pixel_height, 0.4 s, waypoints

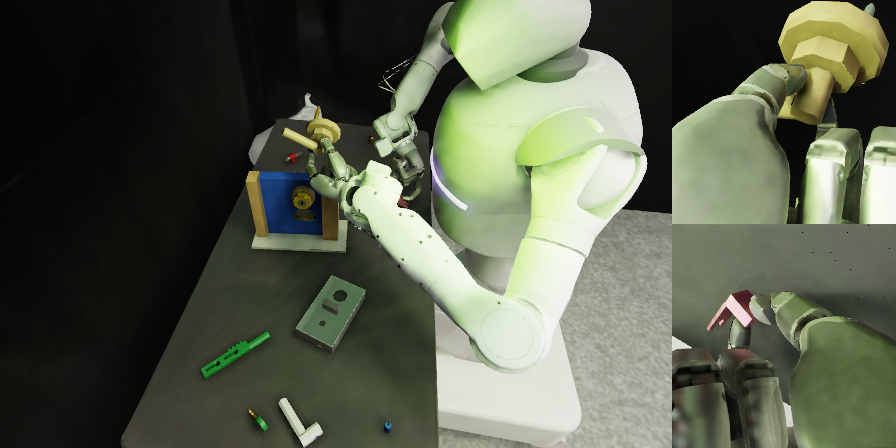R 194 788 879, -38 70 -61, -79 10 61, 8, tips -46 -83 194, -44 -97 193, -29 -73 101, -9 -76 96, 11 -84 87. L -38 498 736, -18 -44 88, -41 85 34, 18, tips -43 83 193, -44 111 194, -23 80 98, -2 81 92, 15 86 84. Camera 826, 0 72 70, 100 0 0

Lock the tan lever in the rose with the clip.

R401194052500500500492t500500500 L319143328500500500482t500500500i500500500m500500500
